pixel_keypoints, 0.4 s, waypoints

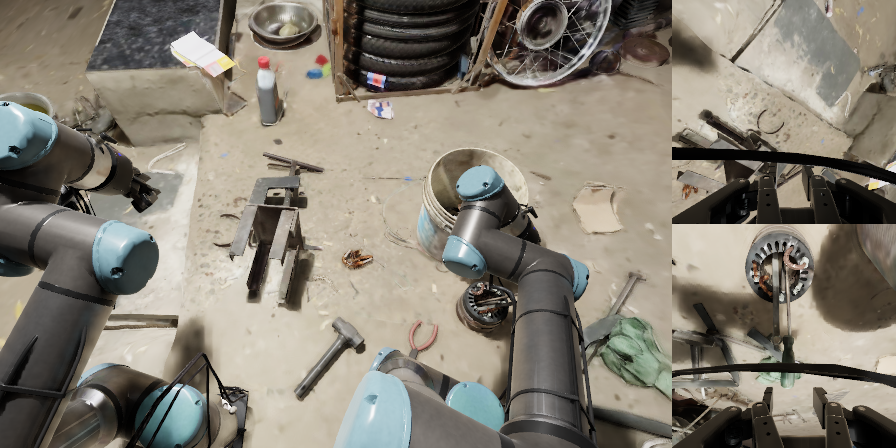R 458 98 821, 66 55 51, 25 -80 54, 46. L -365 -73 714, 0 8 100, -61 -79 6, 30. Camera 989, 1 -56 -83

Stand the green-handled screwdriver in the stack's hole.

done
